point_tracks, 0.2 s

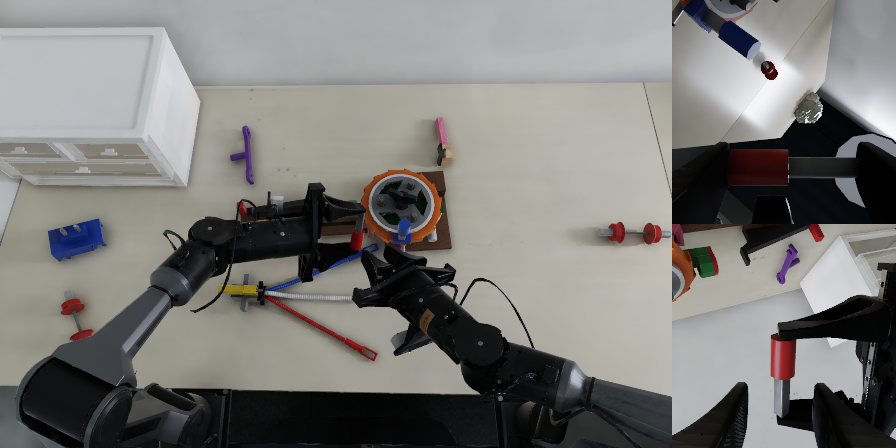R 64 50 753, -50 -49 71, -86 16 -49, 33. L 25 7 786, 91 -11 40, 13 -85 -51, 65. Camera 989, -4 -37 -93
0: (429.6, 306.8, 0.667)
1: (393.1, 254.4, 0.766)
2: (364.0, 261.1, 0.739)
10: (278.7, 237.7, 0.738)
11: (356.2, 204.8, 0.765)
12: (348.4, 251.2, 0.808)

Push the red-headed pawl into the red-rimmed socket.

0: (429.6, 306.9, 0.667)
1: (393.2, 254.4, 0.766)
2: (363.9, 261.2, 0.740)
10: (278.8, 237.6, 0.738)
11: (355.0, 217.3, 0.773)
12: (350.8, 241.6, 0.796)
